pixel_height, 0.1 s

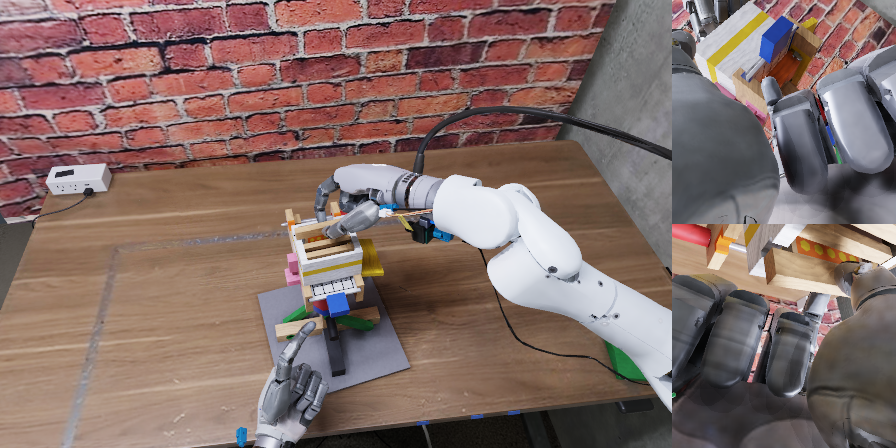R -21 559 470, -49 87 -10, 19 0 -98, 8, tips -51 -157 226, -50 -171 226, -26 -147 133, -5 -150 127, 11 -158 120. L -44 650 322, 57 -72 40, 28 63 72, 58, tips -80 135 218, -79 204 218, -34 149 119, -14 153 120, 4 157 115. Camera 873, 0 76 65, 100 0 0

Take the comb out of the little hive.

R322223323501500500492t500500500m500500500r500500500l500500500 L307340223500500500502t500501500i500499500m500500500l500500500
